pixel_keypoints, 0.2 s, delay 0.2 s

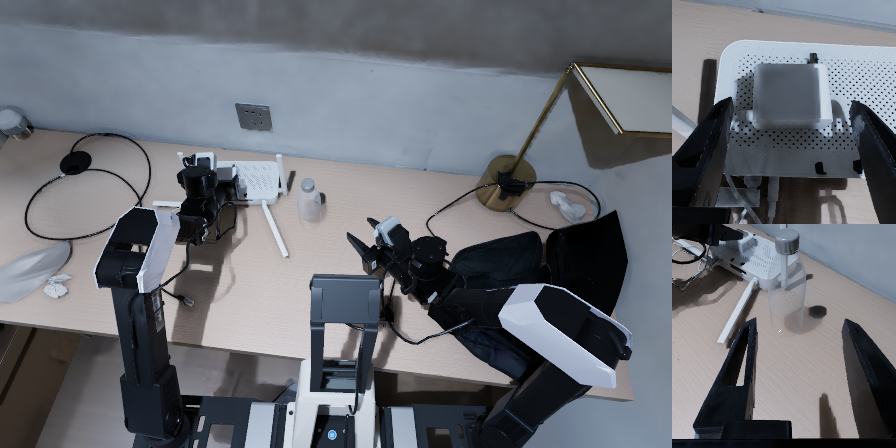R 52 11 809, -61 -57 55, 78 -54 31, 50. L -291 -116 1013, -2 -52 85, 100 -2 1, 67. Camera 926, 2 -48 -88

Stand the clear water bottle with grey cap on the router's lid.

R567564500513522501537496499 L373496387411454388378447397
